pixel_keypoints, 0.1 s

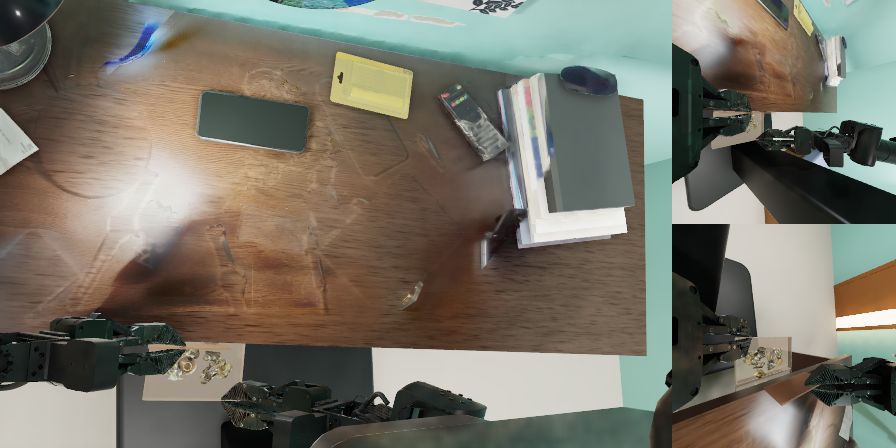R -163 269 867, -86 2 50, 6 -99 13, 2. L -216 167 770, 57 13 81, -5 99 -13, 2. Camera 856, 29 -11 -95

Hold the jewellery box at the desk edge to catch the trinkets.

R474786509408776509409759508 L261673489342675491343655490
